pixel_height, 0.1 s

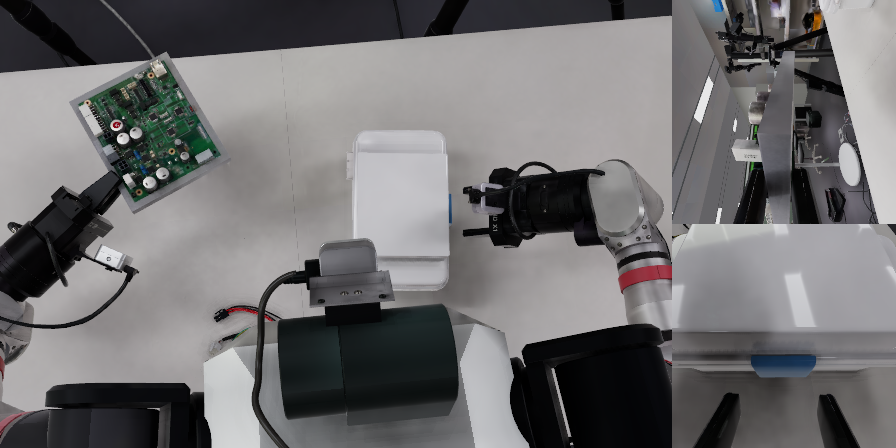R 219 1119 191, -74 67 2, 3 0 100, 56. L -320 1001 214, 70 1 71, -1 100 -1, 16. Camera 1212, 0 99 15, 100 0 0

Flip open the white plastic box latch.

R457212070500498500501 L113182211500500500484
